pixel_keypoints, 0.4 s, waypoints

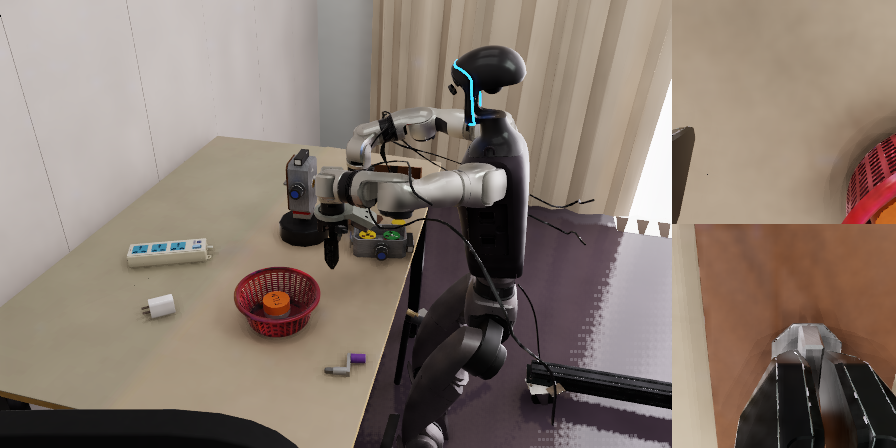R 55 -31 1449, 2 86 51, -49 45 -75, 7. L -4 61 1187, 2 86 51, -8 51 -86, 81. Camera 756, 0 -86 -51

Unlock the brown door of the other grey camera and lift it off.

R521427506524487505520492509 L497468500496565498500523502
